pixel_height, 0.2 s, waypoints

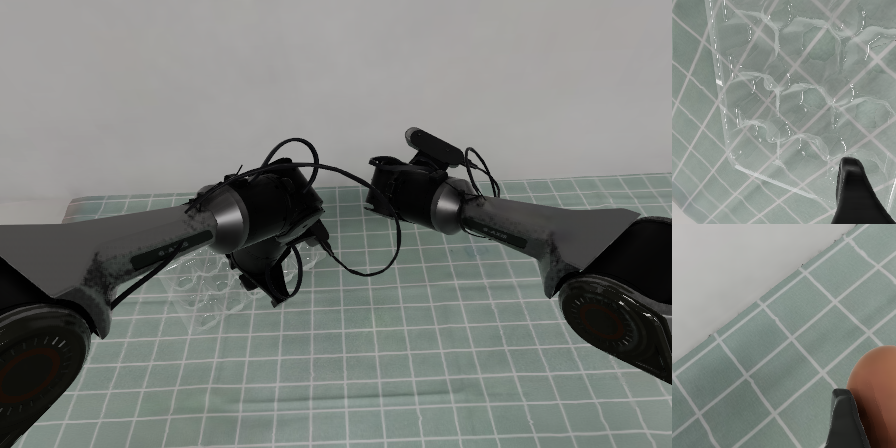R 126 493 493, 31 72 62, 79 16 -59, 42. L -148 483 350, -41 88 24, 52 44 -73, 24. Camera 581, -3 74 67, 100 4 0

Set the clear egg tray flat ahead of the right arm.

R479218108460517531496 L272282072500499500499
